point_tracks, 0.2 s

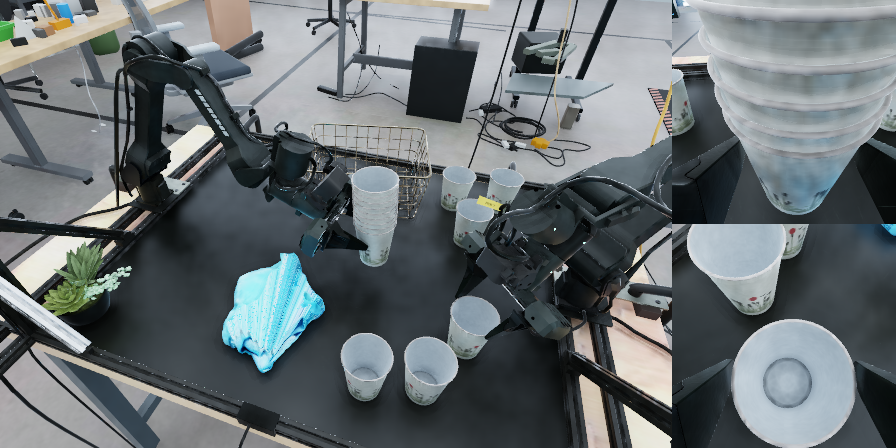R 218 138 596, -56 73 38, -34 -63 70, 74. L 58 17 686, 86 49 -11, -43 60 -68, 65. Camera 593, 0 -74 -67
0: (535.8, 259.0, 0.550)
1: (496.1, 338.5, 0.563)
2: (459.6, 290.3, 0.629)
10: (310.8, 200.6, 0.699)
11: (359.3, 248.8, 0.658)
12: (377.0, 219.1, 0.715)

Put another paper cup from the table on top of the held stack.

0: (535.7, 258.9, 0.550)
1: (495.6, 337.8, 0.564)
2: (459.9, 290.7, 0.628)
10: (310.9, 200.5, 0.699)
11: (359.8, 247.9, 0.659)
12: (376.6, 219.8, 0.714)
